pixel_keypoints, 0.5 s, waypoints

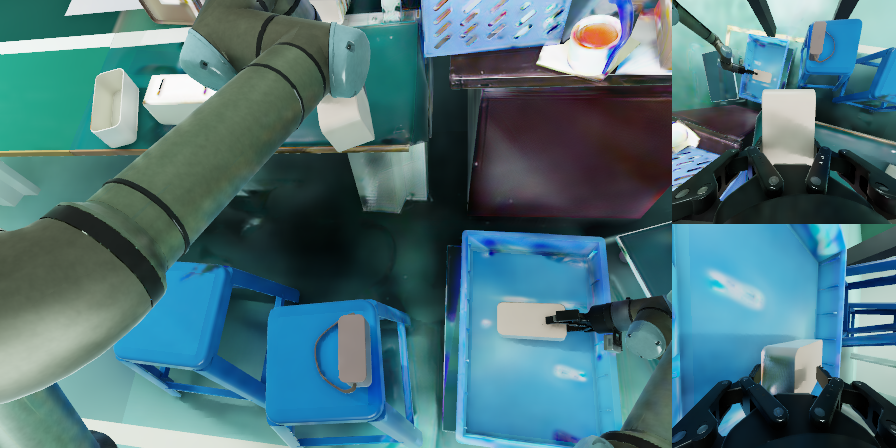R 623 285 1329, -58 27 77, -80 -33 -50, 88. L 3 -235 817, 38 31 87, -92 25 31, 71. Camera 1584, -20 -41 -89

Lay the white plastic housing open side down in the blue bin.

R773627428741645435715630439 L549332436569384434590349450
